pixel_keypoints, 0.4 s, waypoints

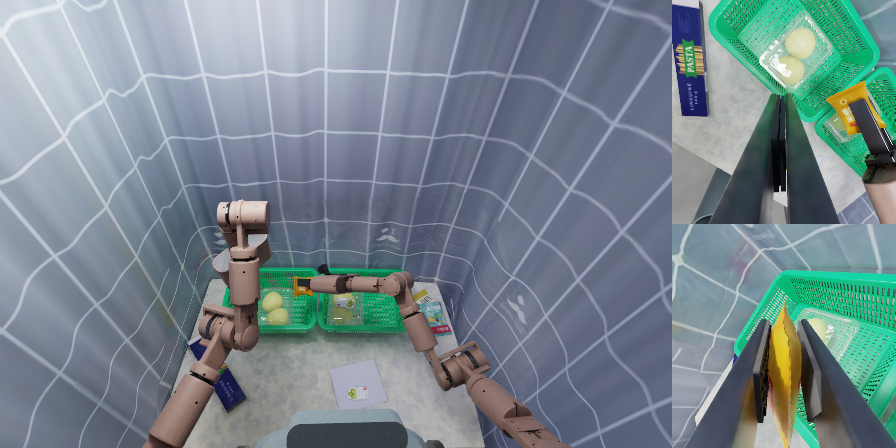R -109 194 1185, -83 6 56, 56 5 82, 15. L -236 166 1037, 1 57 82, 68 -60 41, 0. Camera 1229, 3 -69 -72

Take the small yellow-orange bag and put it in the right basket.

R528580530502587555508587542 L411555500422581500417588500
